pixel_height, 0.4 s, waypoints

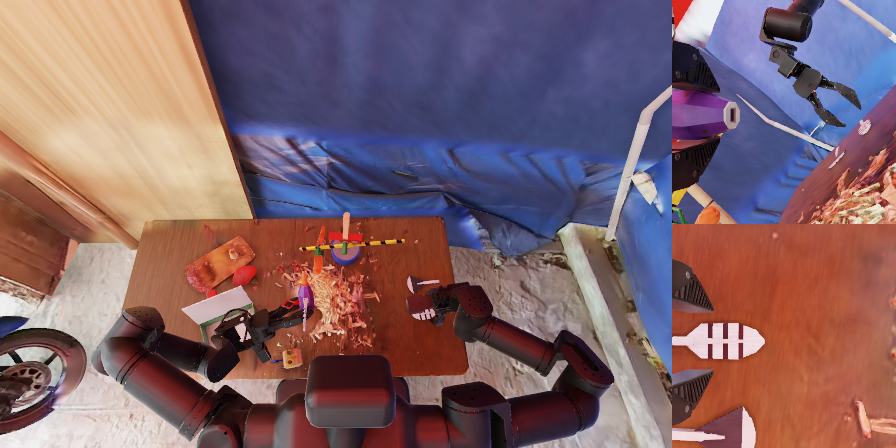R 316 1218 268, 0 100 0, -16 0 99, 56. L -99 1063 249, 92 -7 38, -26 63 73, 44. Camera 1268, -1 90 44, 100 1 0

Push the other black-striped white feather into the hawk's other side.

R428312025500500500501 L308306205500500500456
